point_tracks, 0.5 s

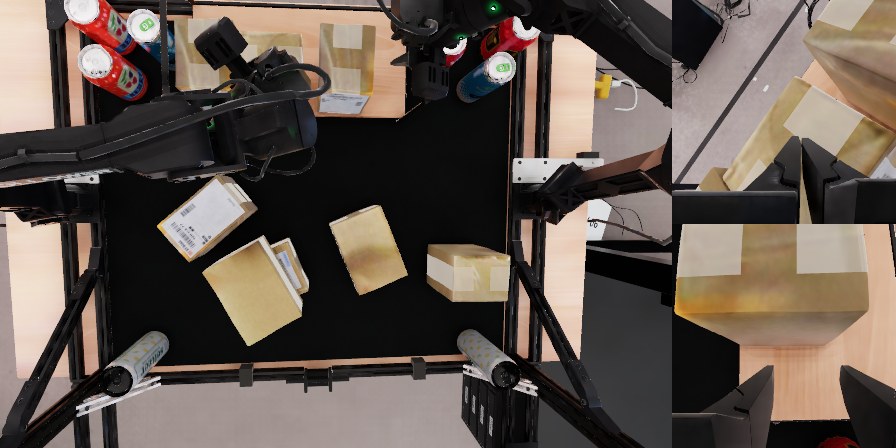R 94 -272 557, -55 -5 83, 1 -100 -5, 35. L -86 -226 513, 22 -77 59, 52 61 60, 0. Camera 751, 7 8 -99
0: (461.6, 15.0, 0.457)
1: (396.0, 67.0, 0.558)
2: (396.7, 30.8, 0.556)
10: (244.6, 115.6, 0.441)
11: (279.8, 71.5, 0.519)
12: (271.0, 59.4, 0.507)

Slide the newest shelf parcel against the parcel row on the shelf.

0: (447.1, 37.1, 0.480)
1: (385.7, 82.6, 0.581)
2: (386.3, 47.7, 0.578)
10: (237.4, 109.3, 0.462)
11: (267.2, 71.2, 0.545)
12: (259.2, 59.2, 0.532)
